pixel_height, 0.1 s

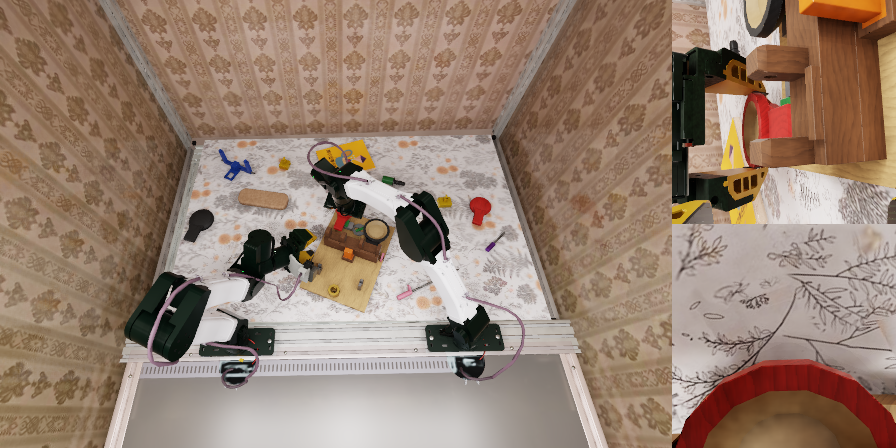R 9 910 569, 8 95 29, 94 3 -35, 68. L -94 864 416, 77 38 52, -19 90 -38, 57. Camera 958, -2 87 49, 100 3 0

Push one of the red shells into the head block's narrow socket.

R349208056503503496459 L311248086499500502501
